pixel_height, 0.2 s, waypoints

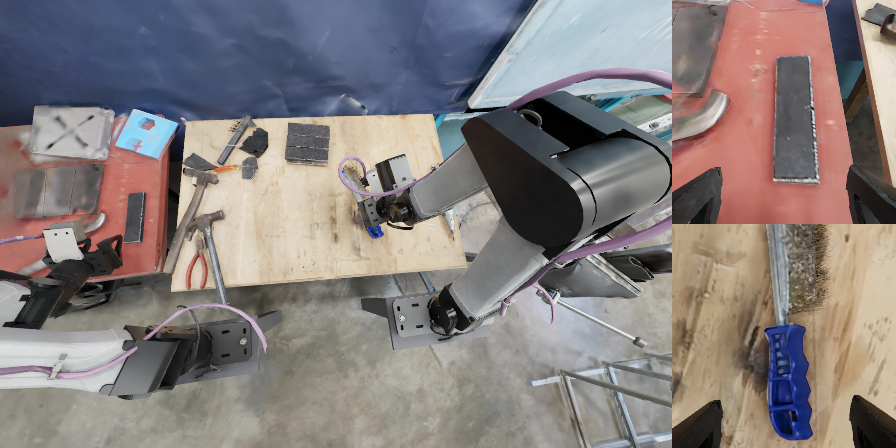R 143 639 229, -13 94 31, 92 0 39, 64. L -525 625 125, -12 63 77, 99 3 14, 64. Camera 741, 6 96 27, 100 -6 0

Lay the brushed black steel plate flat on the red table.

R376210101497500499501 L104241118502502498501
